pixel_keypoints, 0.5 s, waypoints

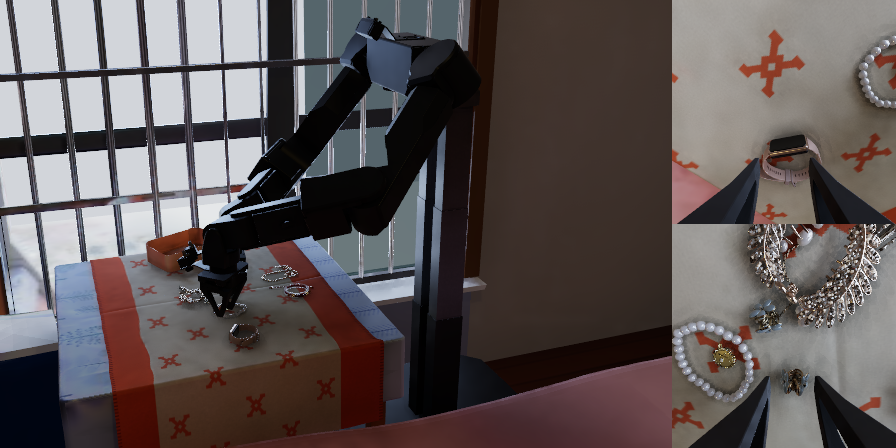R -252 153 1826, -6 98 21, -19 -22 96, 32. L -235 177 1632, -2 94 35, 39 -31 87, 37. Base. Camera 795, 0 -94 -34

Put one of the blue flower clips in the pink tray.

R396526501395603504395595498 L388547500397616502382634498 B500500500
